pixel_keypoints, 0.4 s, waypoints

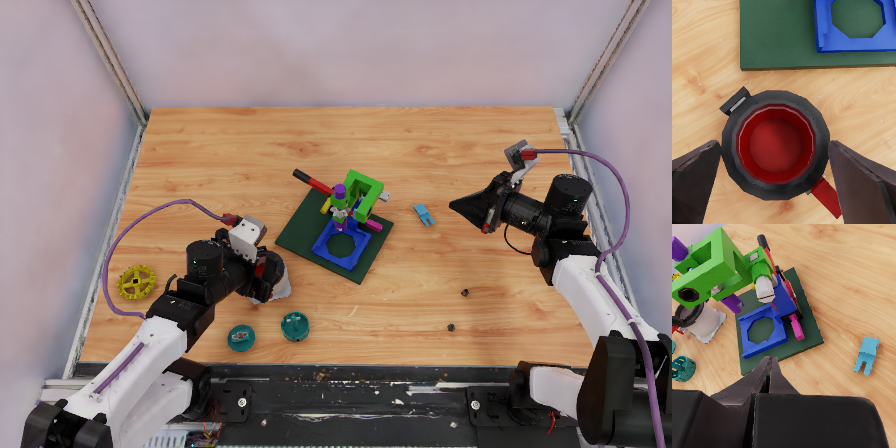R 226 -40 883, -77 -43 48, 63 -37 68, 0. L -154 83 958, 45 -36 81, 86 43 -29, 80. Camera 954, -2 -52 -86

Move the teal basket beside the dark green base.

R681511501618472501623466501 L395590436458603439424545452
